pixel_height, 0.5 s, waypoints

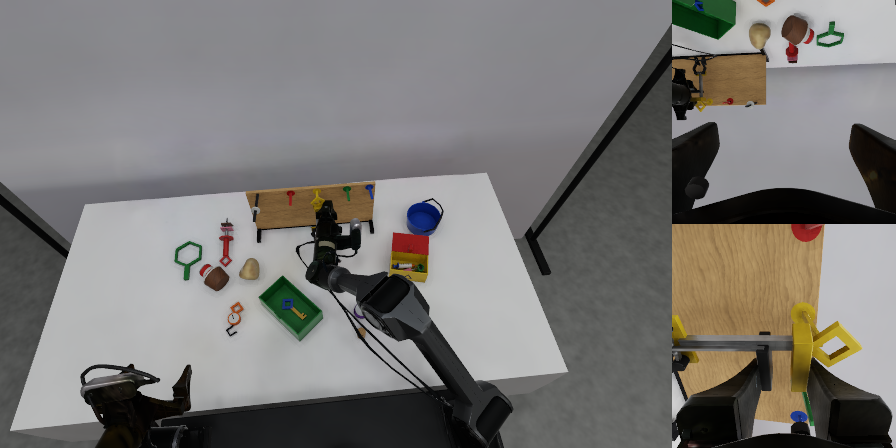R -40 876 637, 3 16 99, 0 -99 16, 35. L -342 739 173, 1 50 86, -100 -1 2, 99. Camera 1042, -2 83 56, 100 2 0

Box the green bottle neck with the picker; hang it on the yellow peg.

R328208152497499499497 L158373303
